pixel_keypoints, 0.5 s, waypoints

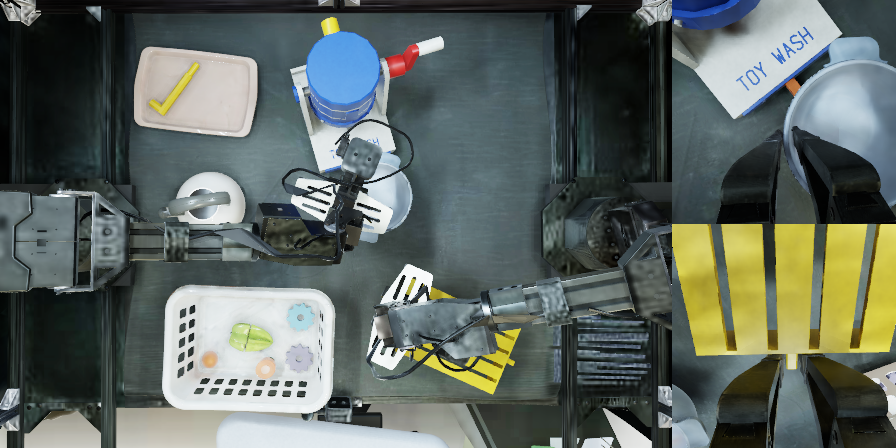R 93 141 776, 6 9 99, -41 91 -6, 8. L 17 -63 787, 13 -43 89, 95 33 2, 6. Camera 870, 1 -1 -100

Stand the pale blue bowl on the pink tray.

R628611410569613399563629386 L414495365433440383420441383
